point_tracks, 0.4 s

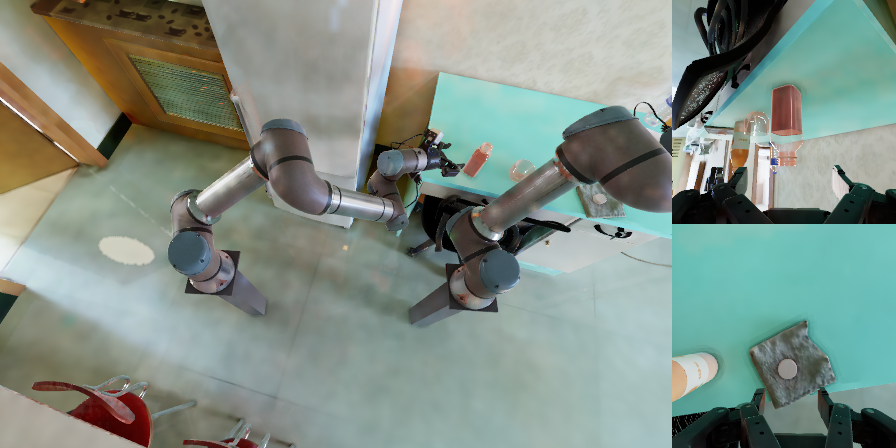R 1023 -161 1118, -1 39 92, 91 38 -15, 58. L 425 -241 1152, 87 -18 46, -37 -85 37, 87. Camera 1130, 1 -40 -92
0: (667.7, 156.5, 1.008)
1: (622.7, 172.9, 1.124)
2: (646.7, 181.1, 1.112)
10: (431.4, 158.5, 1.096)
11: (448.8, 144.1, 1.171)
12: (464.2, 167.6, 1.132)

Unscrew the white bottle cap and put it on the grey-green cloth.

0: (667.5, 156.6, 1.008)
1: (622.6, 173.0, 1.125)
2: (646.6, 181.1, 1.113)
10: (431.2, 158.6, 1.098)
11: (448.6, 144.1, 1.173)
12: (464.0, 167.7, 1.134)
